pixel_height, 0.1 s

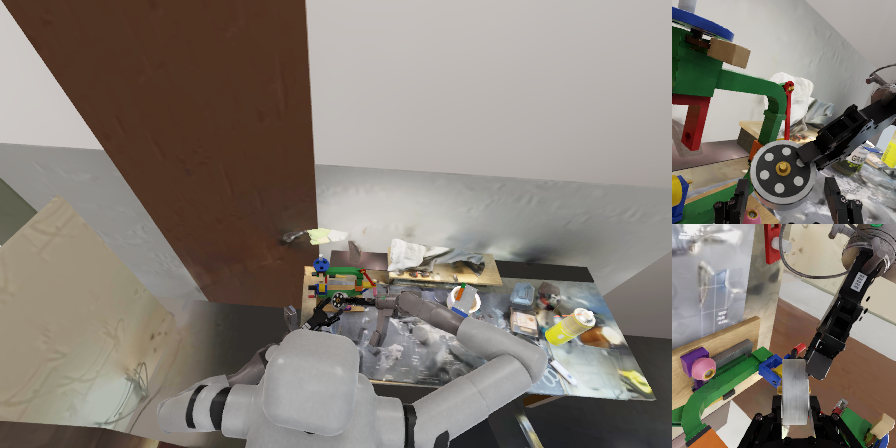R 61 1018 500, -76 57 31, -64 -75 -18, 24. L 14 1034 488, 75 -14 65, 59 -33 -74, 70. Camera 1193, 2 76 65, 100 -2 0

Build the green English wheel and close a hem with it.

R347302175500500500486 L332308154499500501501
